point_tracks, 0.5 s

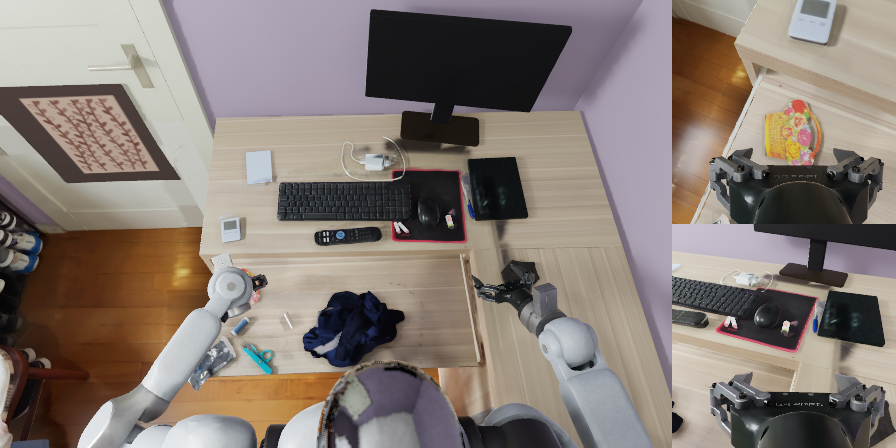R 390 116 1200, -22 -41 89, 96 -26 12, 102. L -260 182 1321, -11 13 99, 92 -36 15, 102. Camera 1314, -1 -46 -89
0: (517.5, 295.6, 1.093)
1: (468.6, 276.4, 1.193)
2: (513.1, 263.4, 1.207)
10: (238.2, 289.9, 1.202)
11: (263.1, 281.2, 1.330)
12: (221.4, 298.0, 1.312)

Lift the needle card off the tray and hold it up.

10: (238.4, 287.7, 1.216)
11: (262.1, 280.6, 1.344)
12: (221.1, 298.4, 1.322)
